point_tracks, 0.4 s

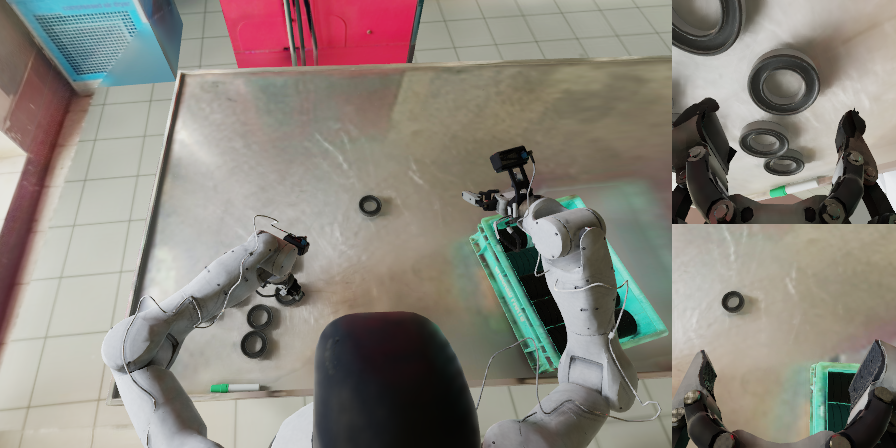R 354 -88 917, -28 -44 86, 95 -27 17, 120. L -144 181 1085, 1 47 88, 88 42 -24, 94. Camera 1096, -1 -47 -88
0: (521.4, 206.8, 0.814)
1: (459.8, 194.2, 0.905)
2: (512.4, 178.9, 0.929)
10: (278.2, 273.6, 0.979)
11: (301.8, 298.7, 1.072)
12: (267.2, 279.8, 1.099)

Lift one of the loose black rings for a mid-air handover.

10: (281.6, 275.8, 1.002)
11: (304.7, 300.1, 1.094)
12: (270.4, 281.9, 1.121)
